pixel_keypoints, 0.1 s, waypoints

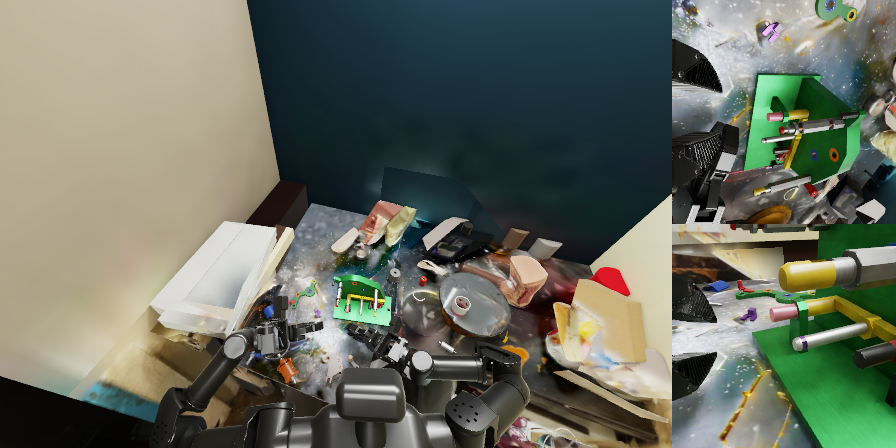R 57 455 1139, -68 -3 73, 42 81 42, 26. L -76 394 1030, 58 13 81, 81 -24 -54, 35. Camera 1192, 0 -70 -71

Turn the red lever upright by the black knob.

R538675507514650503518663509 L459660500487650497474651503
